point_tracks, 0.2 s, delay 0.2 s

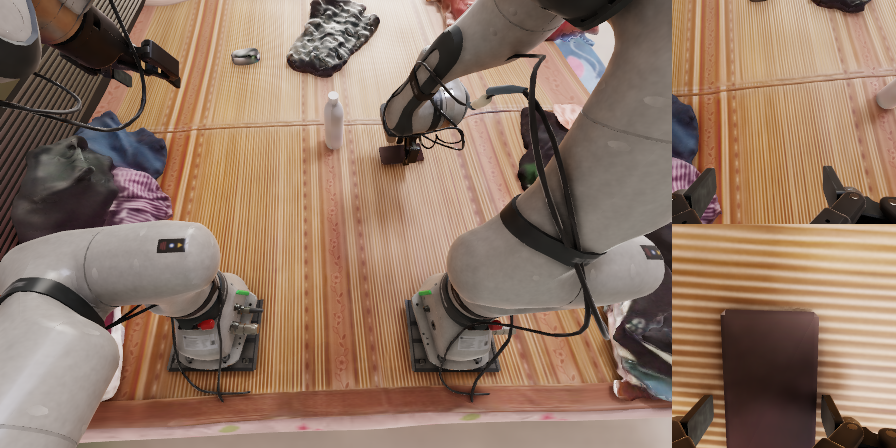R 227 -239 884, 0 40 92, -12 -91 40, 89. L -339 -264 485, 1 -4 100, 100 4 -1, 89. Camera 712, 0 -41 -91
0: (411.7, 128.2, 0.774)
1: (405.8, 167.2, 0.863)
2: (398.7, 141.6, 0.906)
10: (94.7, 40.8, 0.365)
11: (184.0, 84.3, 0.484)
12: (126.7, 82.5, 0.486)

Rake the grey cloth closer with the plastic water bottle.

0: (418.1, 112.0, 0.717)
1: (410.9, 155.5, 0.806)
2: (403.5, 128.7, 0.849)
10: (142.5, 38.9, 0.395)
11: (216.2, 87.8, 0.513)
12: (164.1, 78.9, 0.518)
